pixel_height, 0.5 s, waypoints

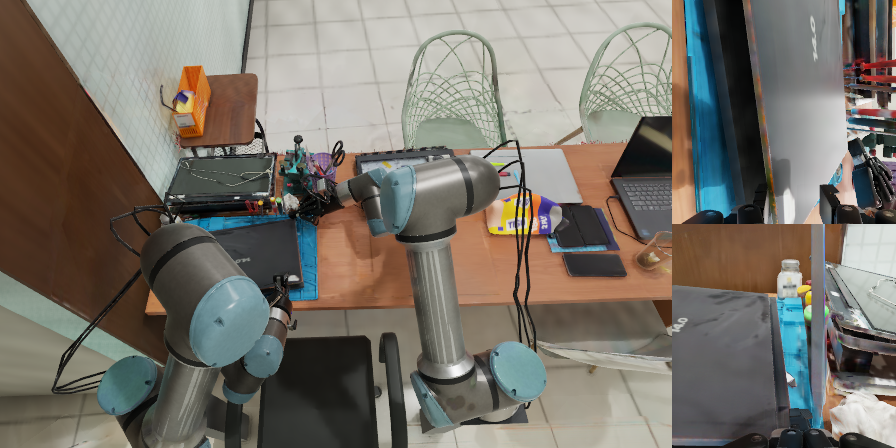R -157 1034 687, -88 46 -8, -10 -1 99, 0. L -162 1004 446, 2 57 82, 1 -82 57, 39. Camera 1070, -2 85 53, 100 2 0

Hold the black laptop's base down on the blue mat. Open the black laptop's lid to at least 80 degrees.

R293216033499500500500 L284275082493500500501
